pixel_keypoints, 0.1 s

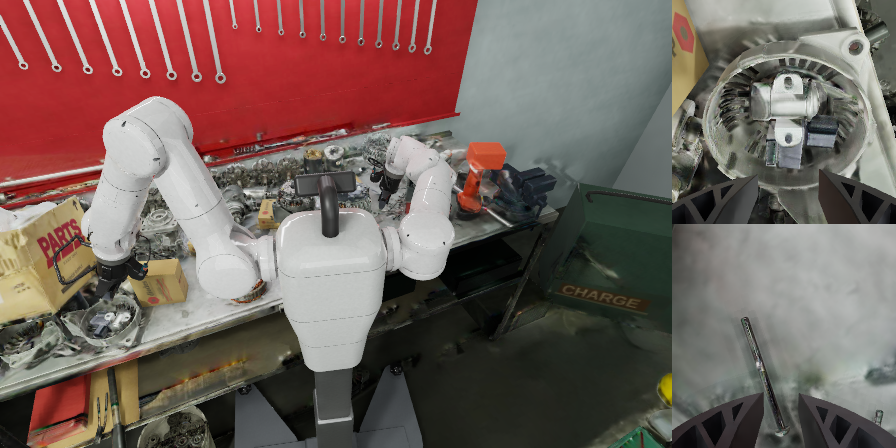R 188 -73 1506, -20 70 68, 32 -61 72, 18. L -588 181 1006, -37 68 63, -3 67 -74, 39. Camera 958, 0 -76 -65

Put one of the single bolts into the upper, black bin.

R556437500546476503548469497 L278561500272618497284587503
